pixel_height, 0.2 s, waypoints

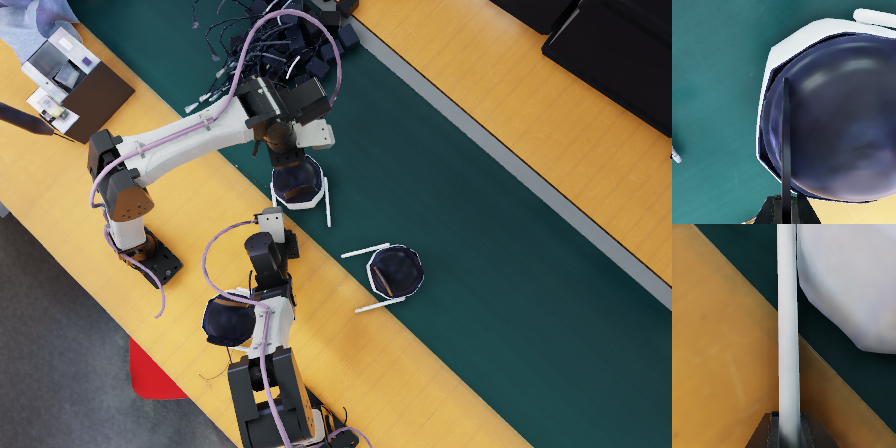R -162 963 113, -8 70 71, 99 0 12, 7. L -116 839 257, 3 100 0, 26 0 -97, 3. Camera 983, -2 99 12, 100 2 0

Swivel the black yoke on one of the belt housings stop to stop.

R277226020500500500498 L297156132499570503497
